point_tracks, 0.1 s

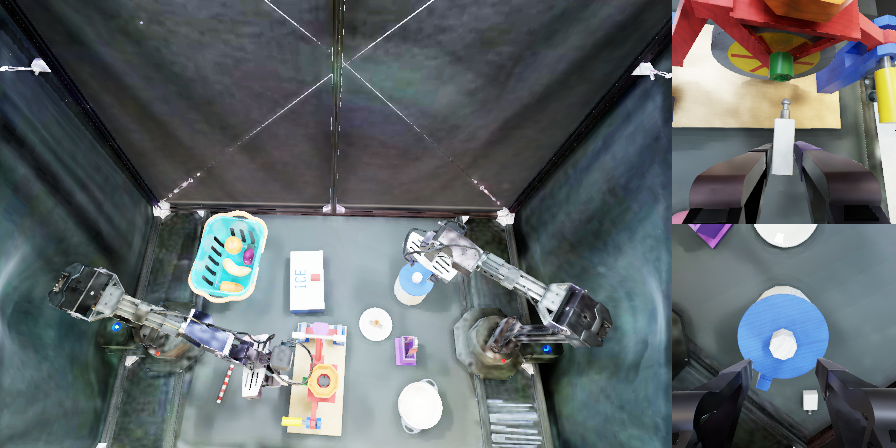R 236 129 1128, -2 44 90, -71 -64 30, 51. L -152 402 1054, 46 61 65, -7 75 -66, 14. Camera 1247, 2 -44 -90
0: (431.4, 254.3, 1.020)
1: (431.2, 279.3, 1.118)
2: (411.6, 262.1, 1.139)
10: (249.6, 361.3, 0.976)
11: (276.3, 385.9, 1.042)
12: (278.5, 372.7, 1.065)

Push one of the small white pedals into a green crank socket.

0: (431.5, 254.4, 1.020)
1: (431.3, 279.4, 1.118)
2: (411.5, 262.0, 1.139)
10: (253.0, 360.9, 0.977)
11: (280.5, 382.9, 1.047)
12: (281.7, 375.1, 1.061)
